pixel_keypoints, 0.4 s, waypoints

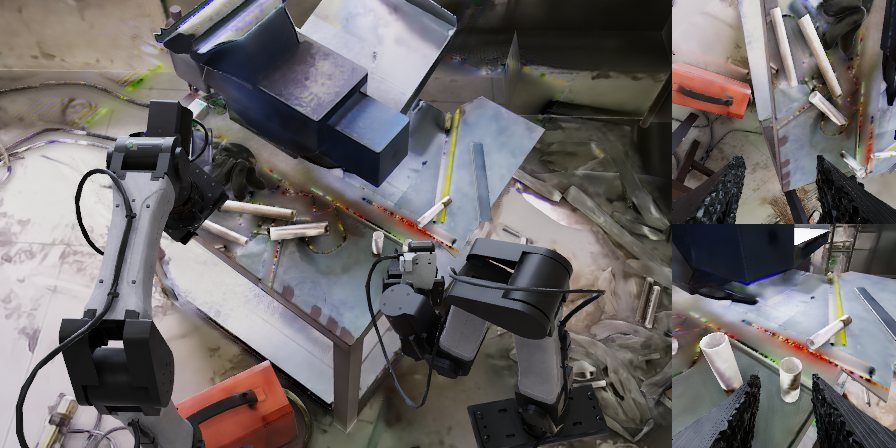R 125 55 1205, -2 -71 71, 100 -2 2, 38. L -204 -9 1057, 11 27 96, 66 -74 14, 50. Camera 1106, 0 -52 -85

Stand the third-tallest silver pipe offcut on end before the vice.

R594650468570572478607565470 L369441541407449536385510533
